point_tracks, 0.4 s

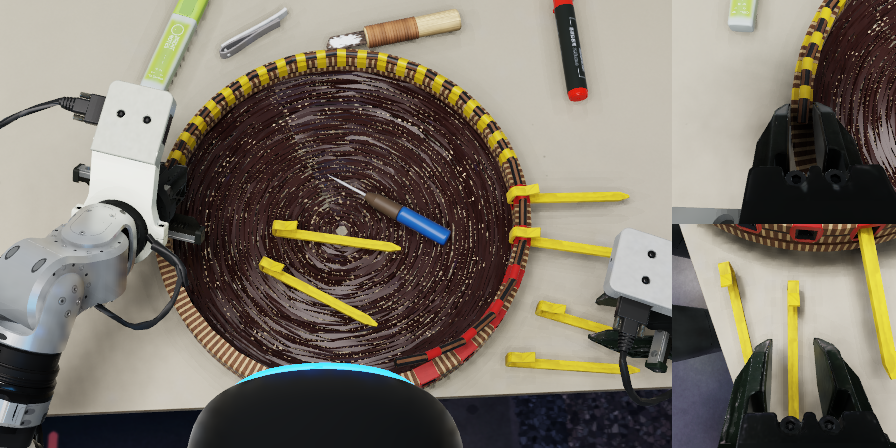R 222 79 859, -62 10 78, 30 -89 35, 27. L -143 -45 895, 18 -42 89, 97 22 -9, 14. Camera 864, -1 -36 -93
0: (739.1, 315.0, 0.766)
1: (599.1, 346.0, 0.851)
2: (611.0, 293.5, 0.867)
10: (118.6, 231.8, 0.788)
11: (188.9, 176.1, 0.893)
12: (150.8, 167.5, 0.896)

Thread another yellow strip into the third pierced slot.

0: (703.7, 321.4, 0.790)
1: (571.8, 351.2, 0.876)
2: (584.4, 298.7, 0.893)
10: (118.6, 231.8, 0.788)
11: (180.8, 174.2, 0.894)
12: (158.5, 169.2, 0.896)
